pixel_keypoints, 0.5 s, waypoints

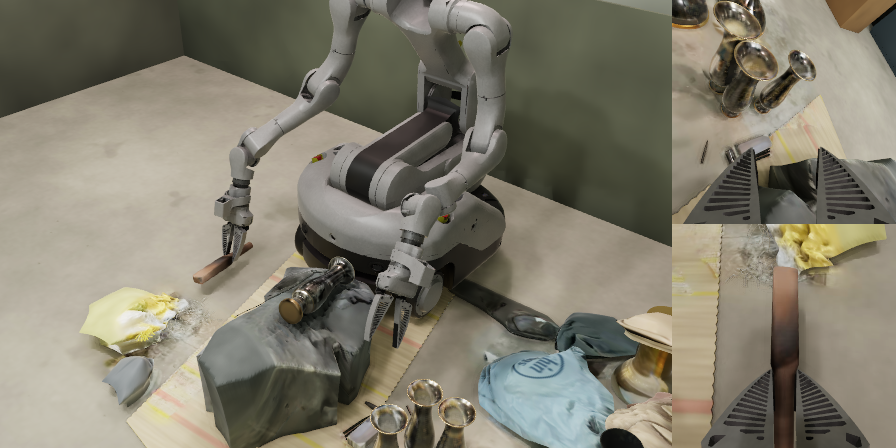R -348 104 2330, -16 95 26, -82 -28 49, 27. L 113 279 1704, -29 95 -7, -79 -29 -54, 79. Camera 1470, 0 -83 -56

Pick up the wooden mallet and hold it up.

R413494449413550421410551418 L560600500530665499562677501
